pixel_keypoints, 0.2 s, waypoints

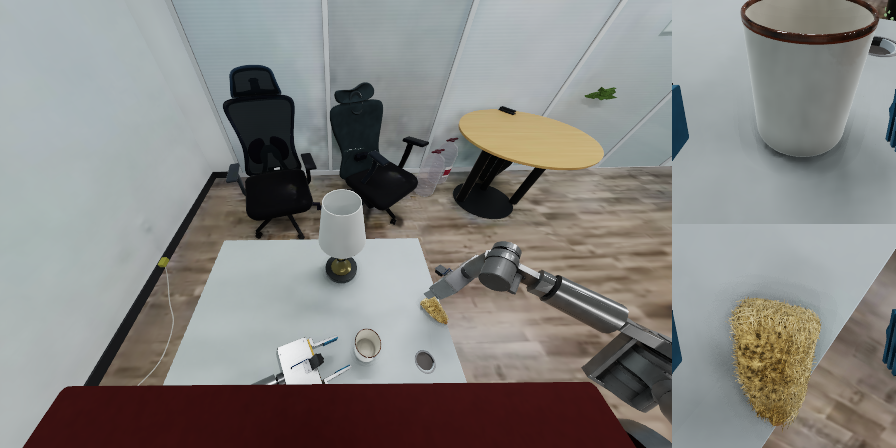R 340 217 722, -10 52 85, 85 -40 35, 74. L 10 376 622, 87 -12 49, 43 67 -61, 74. Base. Camera 799, -1 -67 -75

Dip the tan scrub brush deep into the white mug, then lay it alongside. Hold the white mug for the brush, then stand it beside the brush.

R621588511591614510609593509 L471724528515724532501675529 B500500500
